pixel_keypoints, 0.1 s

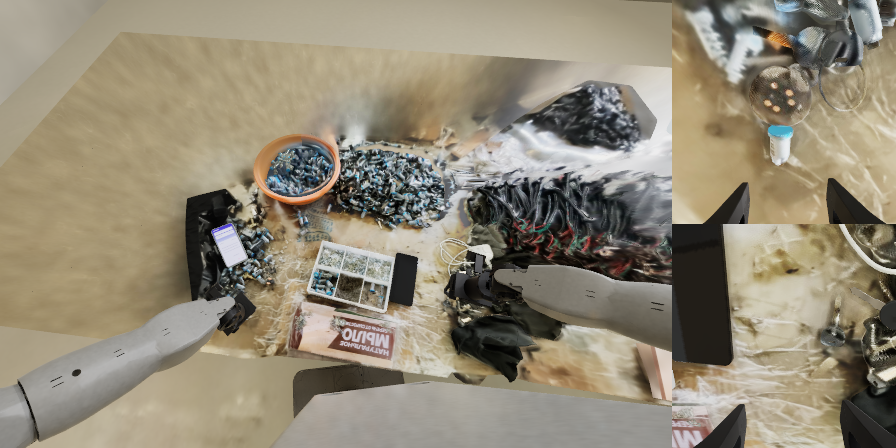R 347 200 797, -14 34 93, 95 30 4, 50. L -293 279 849, -10 32 94, 68 -67 30, 40. Base. Head -6 62. Camera 931, 0 -47 -88

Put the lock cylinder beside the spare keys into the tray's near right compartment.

R644595500606596500630608500 L397633504415621505398647502 B500500500
